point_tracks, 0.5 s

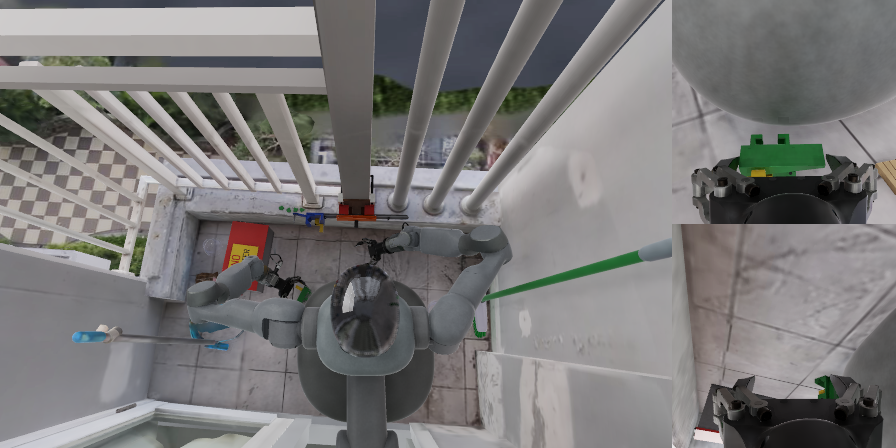R 96 142 1718, -68 29 68, 24 96 -16, 84. L -154 330 1760, 65 50 57, -47 86 -21, 96. Camera 1834, -7 -27 -96
0: (378.0, 249.4, 1.637)
1: (354.8, 244.6, 1.727)
2: (360.7, 267.3, 1.710)
10: (283.0, 285.7, 1.692)
11: (296.0, 308.0, 1.748)
12: (308.5, 285.2, 1.773)

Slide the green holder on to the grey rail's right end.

0: (378.0, 249.4, 1.637)
1: (354.8, 244.6, 1.727)
2: (360.7, 267.4, 1.710)
10: (284.2, 286.4, 1.694)
11: (299.7, 304.0, 1.754)
12: (307.1, 290.5, 1.769)
